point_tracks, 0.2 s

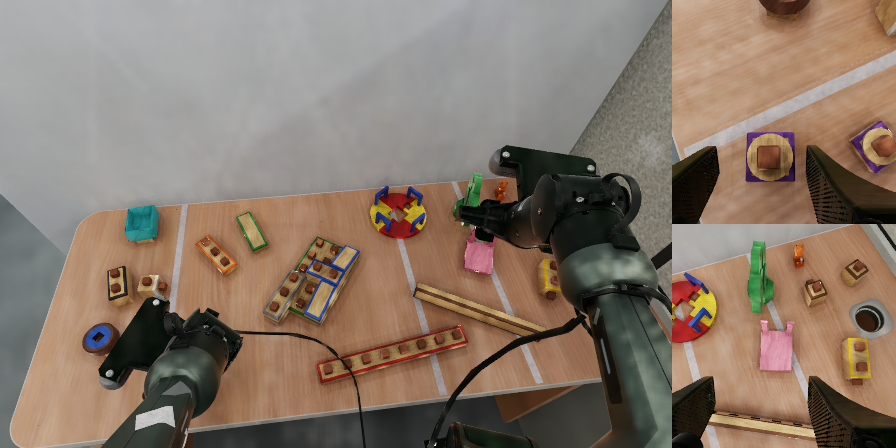R 251 8 565, 14 10 99, 97 19 -15, 58. L -244 223 584, -48 42 77, 29 -75 59, 56. Camera 657, 0 -60 -80
0: (539.5, 220.5, 0.447)
1: (480.5, 224.2, 0.571)
2: (536.2, 234.7, 0.559)
10: (188.8, 360.0, 0.492)
11: (187.2, 348.8, 0.607)
12: (160.0, 397.8, 0.562)

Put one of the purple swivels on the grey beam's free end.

0: (539.5, 220.3, 0.447)
1: (480.4, 224.1, 0.571)
2: (536.3, 234.8, 0.559)
10: (188.0, 360.4, 0.498)
11: (186.3, 348.8, 0.612)
12: (161.8, 393.5, 0.572)
